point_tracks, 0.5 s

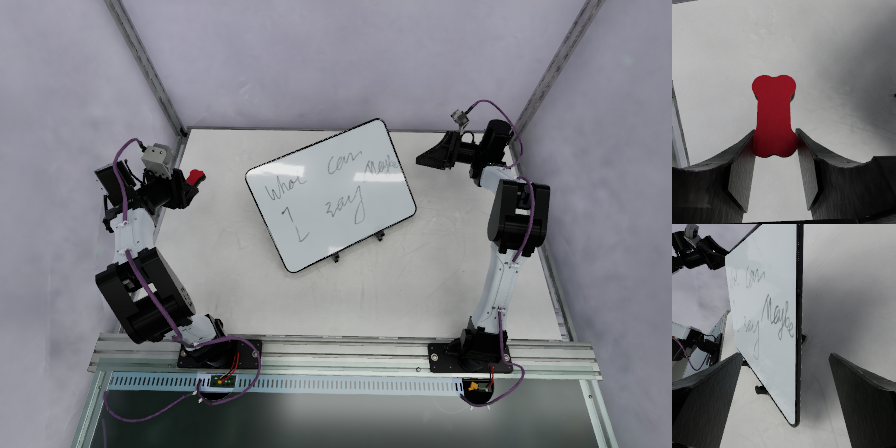R 239 -185 1023, -96 -22 15, 20 -24 95, 83. L -384 -95 947, 34 -51 79, 94 25 -25, 36. Camera 949, 0 -50 -86
0: (464.5, 166.2, 1.005)
1: (421.4, 159.4, 0.974)
2: (420.7, 156.7, 1.072)
10: (154.3, 209.7, 0.852)
11: (197.4, 189.8, 0.940)
12: (179.3, 185.0, 0.954)

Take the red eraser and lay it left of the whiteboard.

0: (455.0, 176.1, 1.042)
1: (414.4, 167.9, 1.005)
2: (412.9, 165.5, 1.106)
10: (179.3, 204.3, 0.938)
11: (201.9, 181.2, 1.033)
12: (195.2, 180.7, 1.034)
